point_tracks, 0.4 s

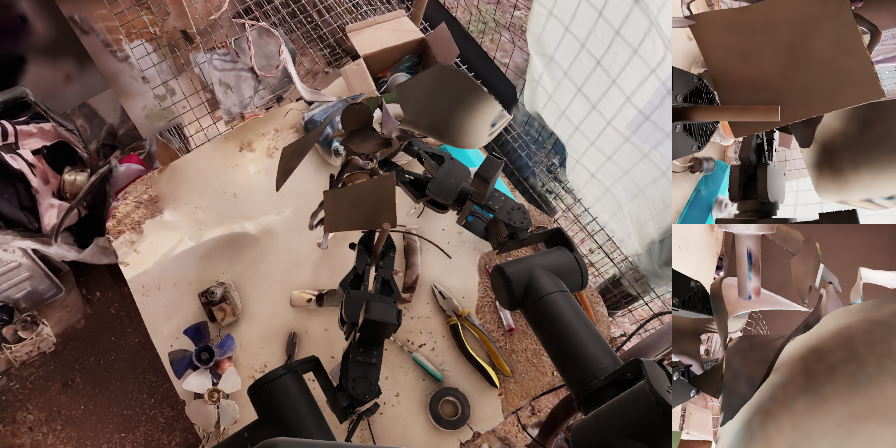R 79 -138 866, -80 -55 24, 60 -75 29, 38. L 66 19 804, 16 -85 50, 98 22 5, 12. Camera 920, -1 -38 -92
0: (442.5, 180.3, 0.837)
1: (372.5, 154.9, 0.857)
2: (392.1, 131.0, 0.874)
10: (367.5, 307.0, 0.744)
11: (387.5, 238.3, 0.805)
12: (367.8, 233.9, 0.803)

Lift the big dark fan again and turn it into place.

0: (443.0, 179.6, 0.837)
1: (373.0, 153.8, 0.856)
2: (392.6, 130.0, 0.873)
10: (368.4, 307.4, 0.741)
11: (385.2, 237.3, 0.801)
12: (372.8, 234.5, 0.800)
